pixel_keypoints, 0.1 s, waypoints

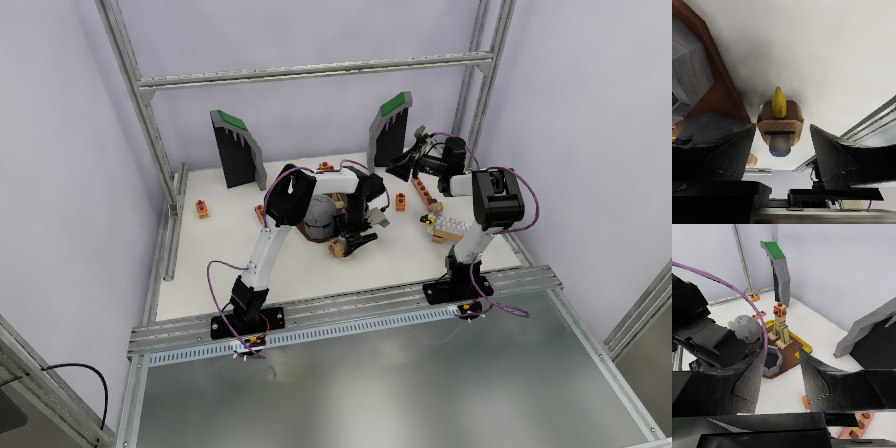R 174 -184 1304, -92 -29 26, 39 -64 66, 49. L 24 63 1331, 0 73 68, 35 64 -69, 83. Camera 999, 0 -73 -69

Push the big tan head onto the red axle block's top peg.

R593427500551422498559402502 L507490503513549501500514506
